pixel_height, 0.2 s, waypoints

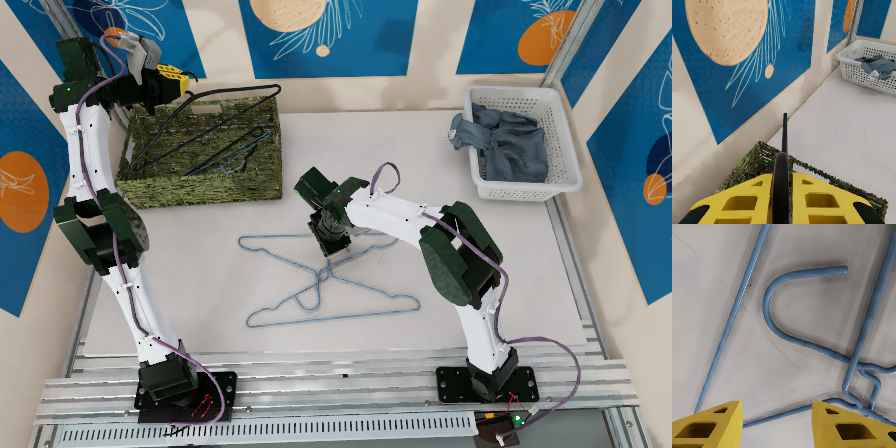R -37 906 478, -21 97 15, 45 23 -86, 32. L -322 634 711, 80 25 55, 57 1 -82, 6. Camera 971, -1 87 50, 100 1 0

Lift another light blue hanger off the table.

R334246069491503497499 L179082320506498507494
